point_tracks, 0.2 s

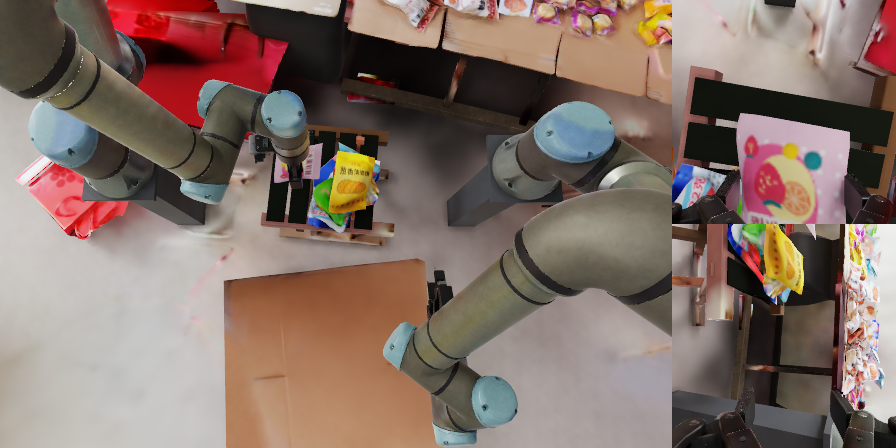R 221 123 935, 0 -86 51, 0 -51 -86, 64. L -96 -146 1041, -2 15 99, -8 -99 15, 82. Camera 1426, 1 -18 -98
0: (443.1, 334.1, 0.874)
1: (432.4, 287.3, 0.971)
2: (440.3, 272.2, 0.899)
10: (292.6, 148.3, 0.922)
11: (295.3, 144.5, 1.048)
12: (298.2, 184.5, 1.033)

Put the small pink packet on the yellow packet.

0: (443.1, 334.2, 0.873)
1: (432.4, 287.3, 0.971)
2: (440.3, 272.2, 0.899)
10: (306.8, 151.5, 0.916)
11: (302.6, 146.9, 1.040)
12: (315.4, 185.7, 1.029)
